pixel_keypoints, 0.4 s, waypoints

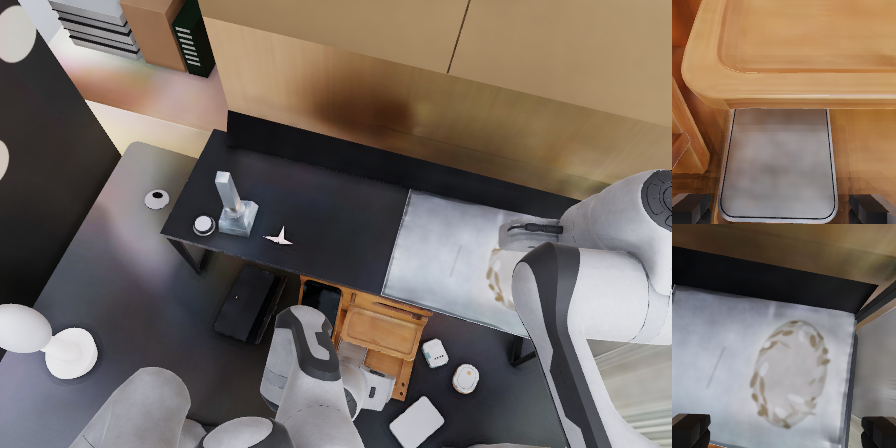R 334 37 763, 1 21 98, 100 9 -3, 78. L 26 304 1079, 10 5 99, 96 27 -11, 70. Camera 1133, 1 -43 -90

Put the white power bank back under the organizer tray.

R757514500685532500753541500 L506754461533742465489718466
